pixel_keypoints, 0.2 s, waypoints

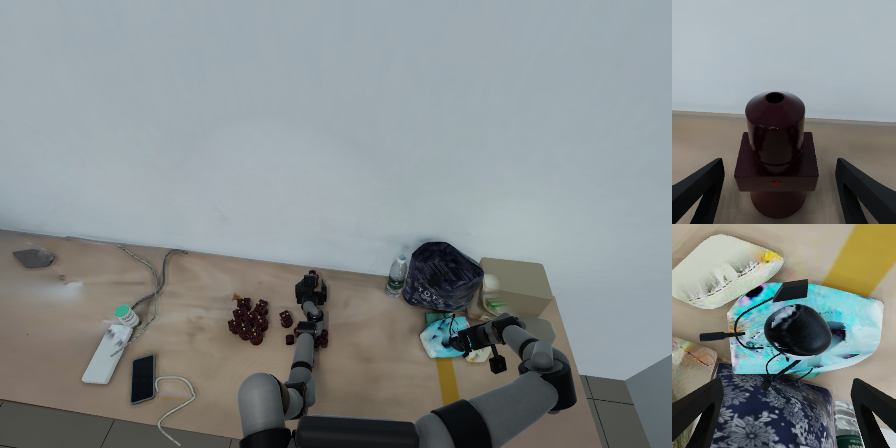R 442 372 1168, -11 40 91, -95 23 -22, 82. L -91 228 1407, 5 -55 84, 100 5 -3, 71. Camera 1240, 1 -67 -74

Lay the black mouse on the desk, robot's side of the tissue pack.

R640656539641664530611676531 L473625467489591469463588469
